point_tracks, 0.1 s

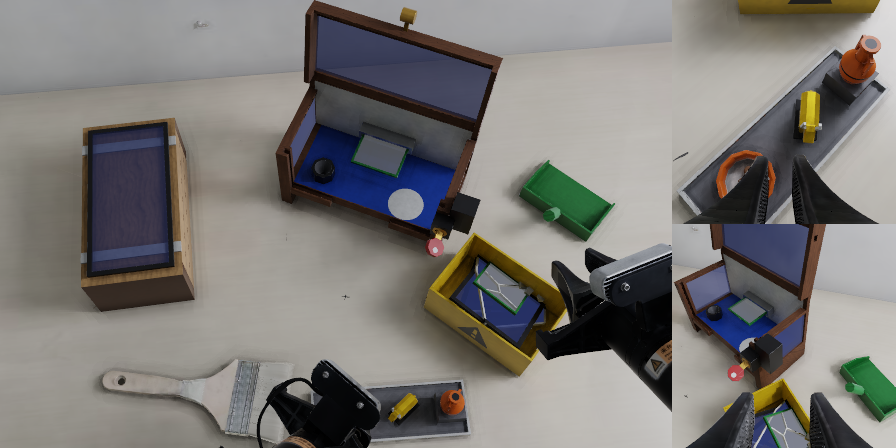R 234 43 733, -32 -52 79, 93 -32 17, 30. L 26 222 861, 46 -10 88, 74 59 -32, 14. Camera 950, 0 -45 -89
0: (660.2, 349.3, 0.638)
1: (555.2, 277.2, 0.729)
2: (600.8, 260.0, 0.738)
10: (307.4, 459.0, 0.755)
11: (370.7, 429.7, 0.856)
12: (348.2, 409.6, 0.867)

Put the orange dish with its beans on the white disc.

0: (660.3, 349.1, 0.639)
1: (555.0, 277.1, 0.729)
2: (601.2, 259.7, 0.738)
10: (301.2, 465.6, 0.766)
11: (360.1, 435.8, 0.870)
12: (338.8, 416.9, 0.879)
